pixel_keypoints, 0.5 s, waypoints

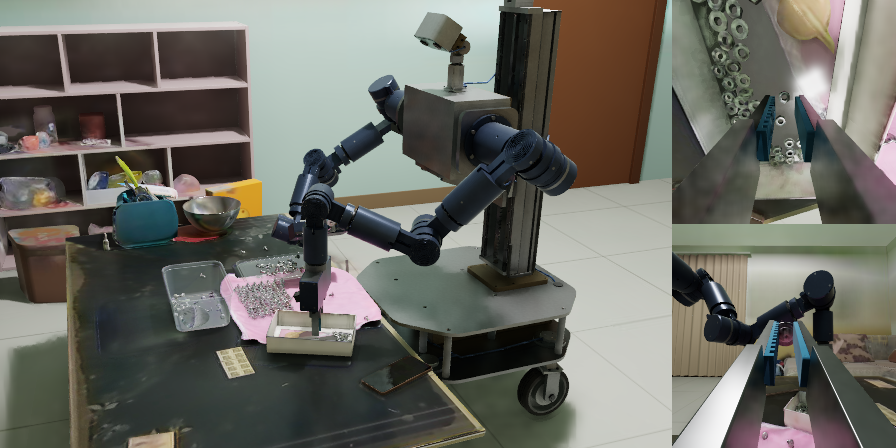R -17 -6 1884, 27 -16 -95, -95 11 -29, 12. L -47 252 1691, 0 94 34, 18 -34 92, 16. Camera 848, 0 -94 -34

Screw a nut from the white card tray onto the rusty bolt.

R483507500497496499490498501 L480591501482654499479663503
